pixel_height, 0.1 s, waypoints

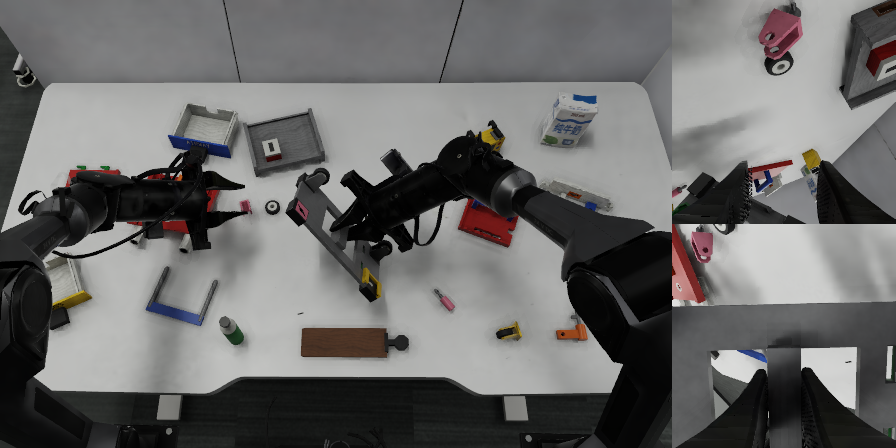R 9 724 334, -71 70 -7, 63 60 -48, 16. L -158 726 385, 67 65 35, -11 -38 92, 34. Camera 840, 0 90 43, 100 0 0

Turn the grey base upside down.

R345241112525469489484 L235200115500500499501
